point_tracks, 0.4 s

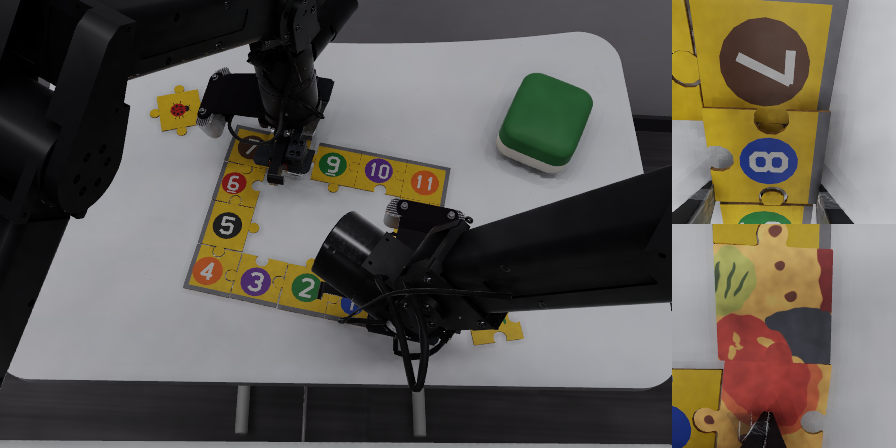R 70 89 728, 2 14 99, 98 21 -4, 0. L -41 -86 803, 5 43 90, 22 -88 41, 50. Camera 711, 2 -42 -91
0: (412.7, 306.5, 0.609)
1: (392.7, 306.9, 0.728)
2: (411.4, 310.9, 0.727)
10: (289.8, 86.9, 0.695)
11: (308.0, 125.1, 0.817)
12: (293.8, 175.7, 0.788)

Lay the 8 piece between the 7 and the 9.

0: (418.1, 312.3, 0.615)
1: (399.4, 316.4, 0.734)
2: (418.0, 320.4, 0.732)
10: (293.3, 84.7, 0.690)
11: (311.8, 126.9, 0.810)
12: (299.5, 170.5, 0.786)
